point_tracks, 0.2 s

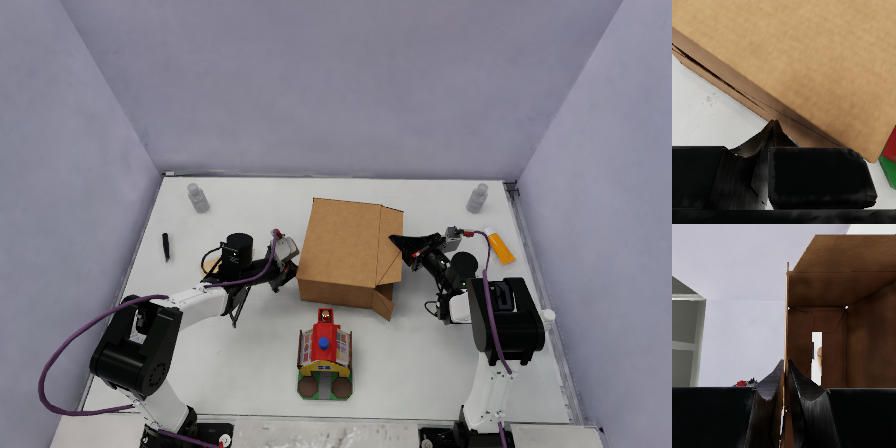R 151 35 987, -57 -69 45, 0 54 84, 3. L -94 119 1010, 82 -14 55, 46 74 -49, 0. Camera 980, -1 -56 -83
0: (428.1, 273.8, 0.934)
1: (396.5, 235.8, 0.978)
2: (395.4, 240.4, 0.997)
10: (255.6, 280.4, 0.944)
11: (300.9, 273.3, 1.005)
12: (297.7, 267.0, 1.015)

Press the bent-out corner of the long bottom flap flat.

0: (423.7, 277.1, 0.939)
1: (389.6, 242.1, 0.986)
2: (388.7, 246.4, 1.002)
10: (265.0, 279.3, 0.925)
11: (308.1, 273.4, 0.997)
12: (304.3, 267.3, 1.007)
